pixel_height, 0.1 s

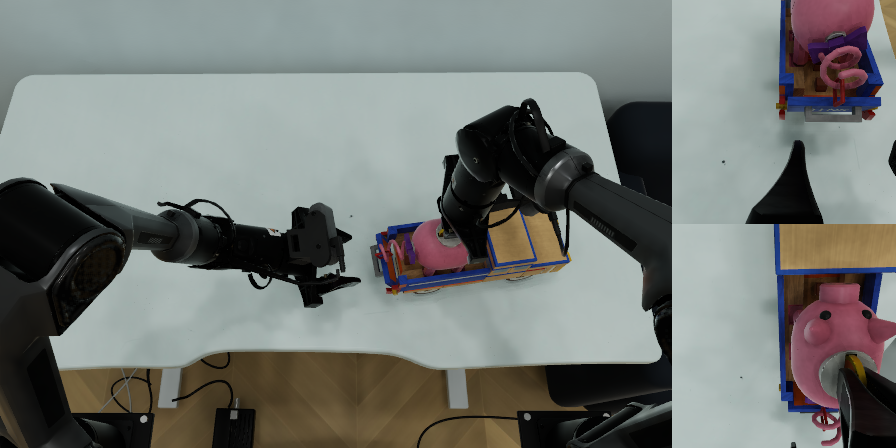R 168 662 284, 0 100 0, 14 0 -99, 4. L 22 728 263, 81 58 13, 16 0 -99, 62. Camera 854, 1 92 40, 100 -1 0

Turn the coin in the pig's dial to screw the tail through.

R453228192500518500540 L347260126500500500501
